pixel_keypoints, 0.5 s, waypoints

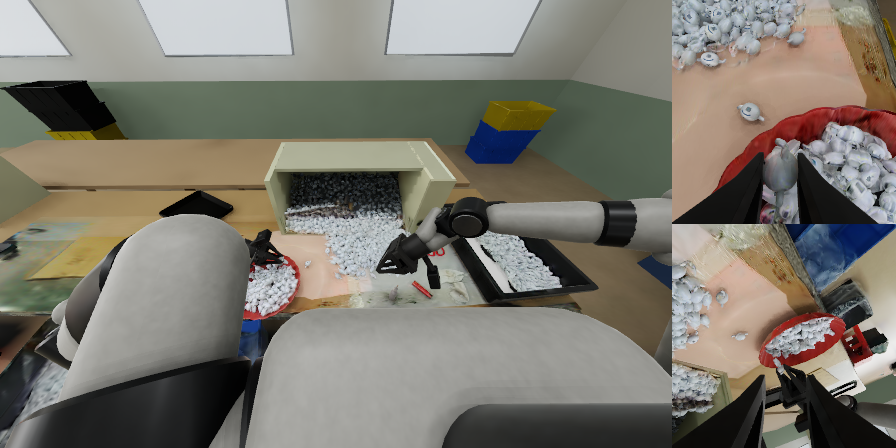R 122 115 504, -61 57 56, -42 37 -83, 25. L -203 126 679, 82 39 41, 0 72 -69, 19. Base. Camera 678, 0 -69 -72

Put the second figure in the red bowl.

R584529500549555507544571494 L411536503443556514444549494 B500500500
